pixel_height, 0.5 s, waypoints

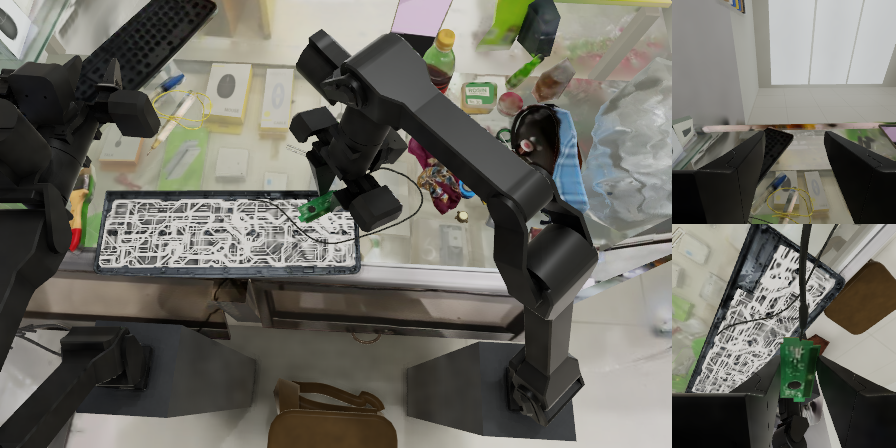R -7 630 267, -29 93 -23, 54 -4 -84, 23. L -303 508 395, 9 13 99, 100 0 -9, 44. Camera 785, 1 94 34, 100 -1 0

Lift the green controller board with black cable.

R328197157501500501492 L100069276500502500499
